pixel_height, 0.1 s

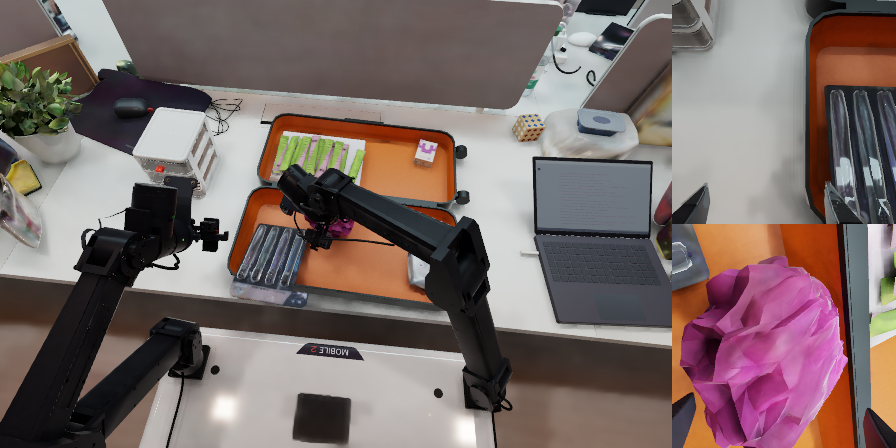R 5 734 477, 11 86 49, 36 -50 79, 88. L -263 650 385, 7 77 63, 99 0 -10, 53. Camera 842, 2 85 52, 100 -2 0

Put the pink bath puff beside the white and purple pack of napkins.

R331213087502499501500 L198228192500500500501
